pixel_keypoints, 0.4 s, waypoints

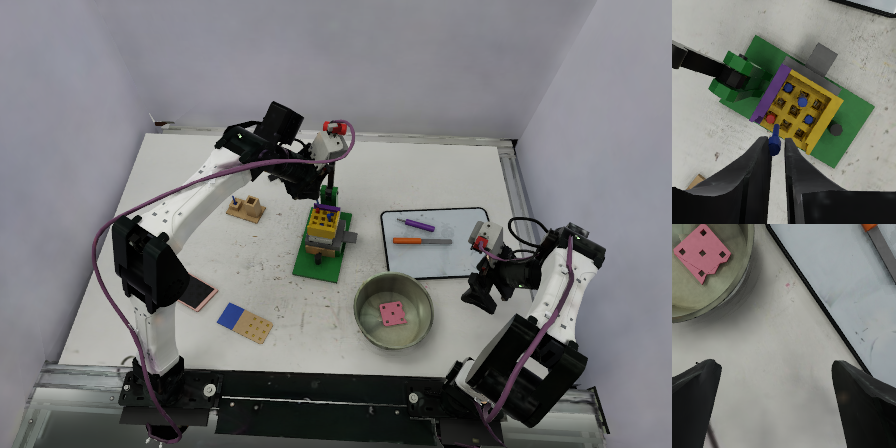R 292 120 853, -62 4 78, 53 -72 45, 76. L -46 -74 903, 62 20 76, 33 81 -48, 9. Camera 935, 1 -54 -84

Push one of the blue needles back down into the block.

R693591500627614498646557502 L442427508481463506479453503
